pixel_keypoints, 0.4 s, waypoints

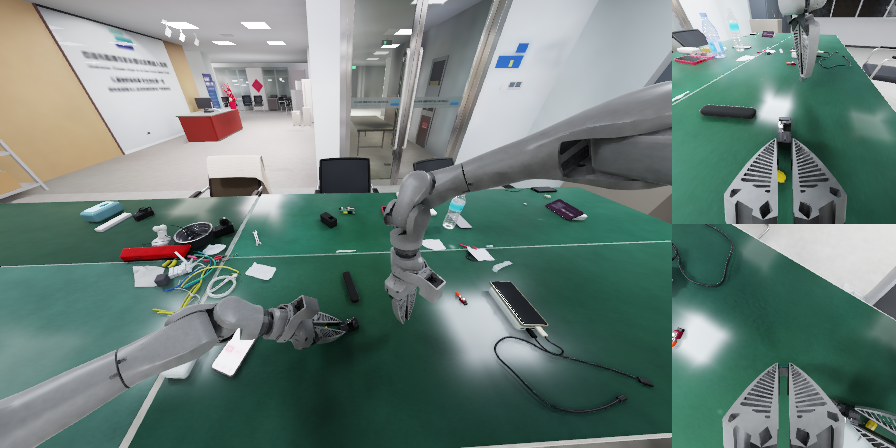R 205 282 582, 13 89 44, -81 35 -47, 15. L 7 331 608, 73 37 57, 33 55 -77, 25. Base. Camera 647, -1 -81 -58

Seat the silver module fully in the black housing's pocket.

R519581557524623540516627557 L472651500504663506500647494 B500500500
